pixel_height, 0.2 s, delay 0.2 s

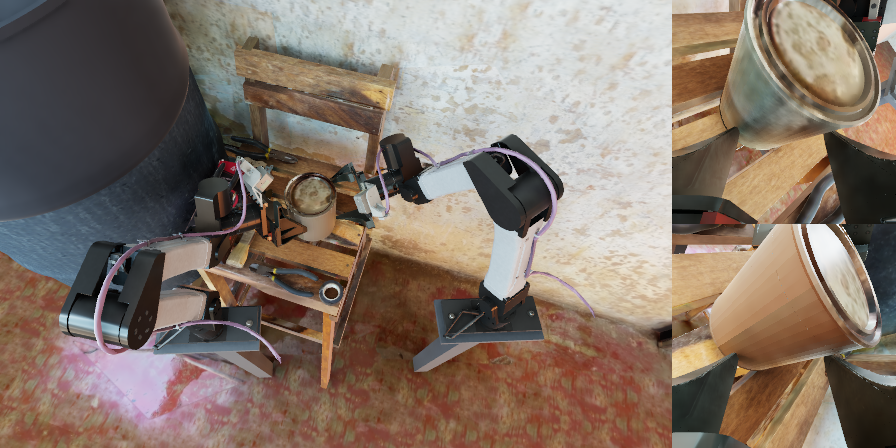R -6 798 470, -93 25 -26, -36 -70 62, 87. L -101 792 417, 84 30 45, 54 -43 -72, 87. Camera 868, 0 89 45, 100 0 0

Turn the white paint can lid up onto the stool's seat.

R333210063498490504500 L294225065502505499500
